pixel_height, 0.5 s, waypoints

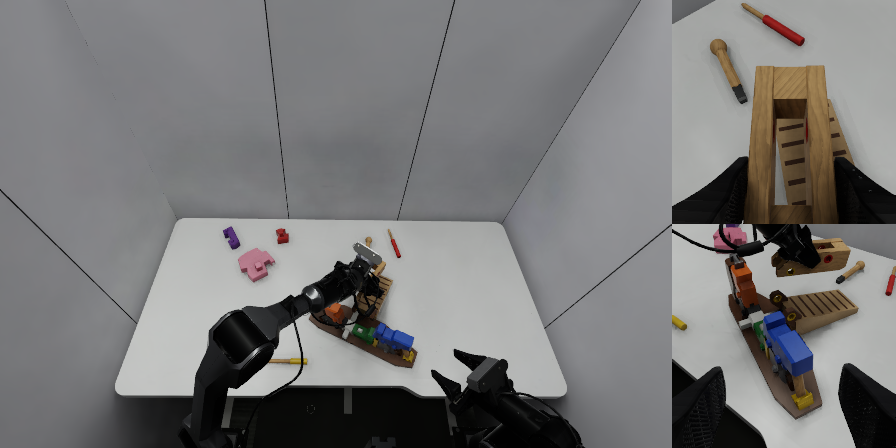R 257 753 235, -55 45 71, 79 0 61, 62. L 105 837 500, 37 75 55, 80 4 -60, 44. Camera 970, 2 77 63, 100 -2 0

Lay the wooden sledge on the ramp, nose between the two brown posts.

R448365218500500500501 L372287116478477493456
